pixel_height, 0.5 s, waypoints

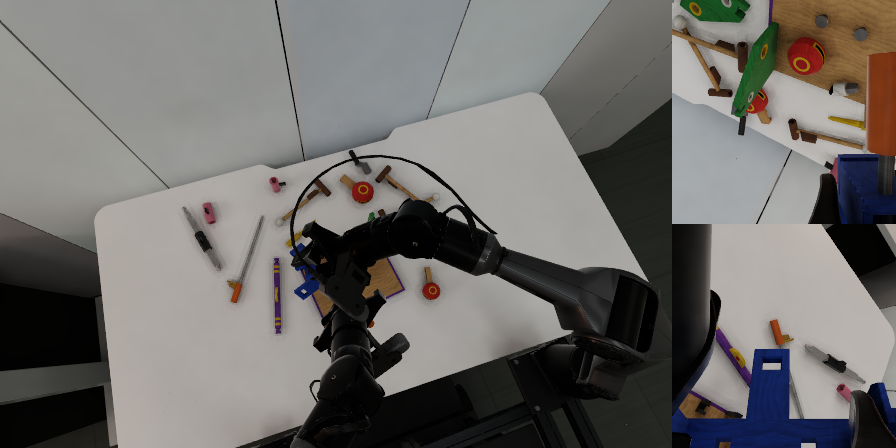R -47 594 116, -74 66 -9, -63 -64 45, 32. L 24 684 69, 0 82 57, -74 38 -55, 35. Camera 916, 0 95 31, 100 0 0

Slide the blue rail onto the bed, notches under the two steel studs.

R307267322500500500468 L348301230501502502465
